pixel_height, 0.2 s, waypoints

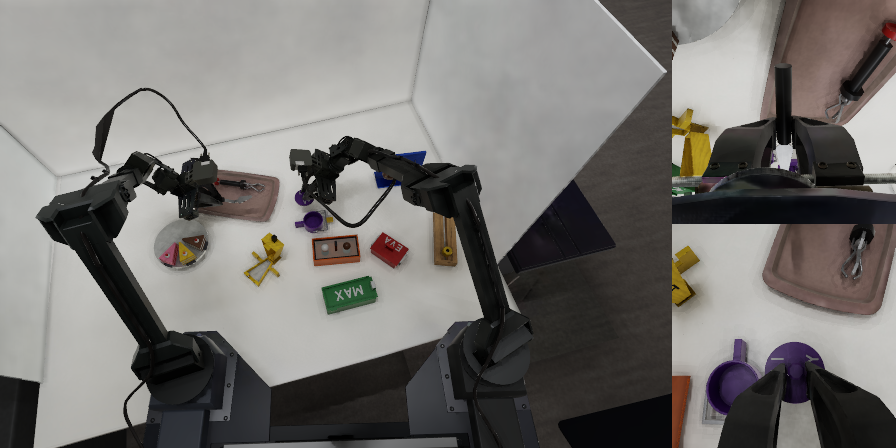R -89 877 559, -60 79 -9, -14 1 99, 12. L -315 851 524, 52 84 13, -7 -11 99, 10. Camera 942, -1 88 47, 100 1 0

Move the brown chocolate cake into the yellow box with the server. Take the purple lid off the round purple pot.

R305195042501501501488 L215202103505485494490
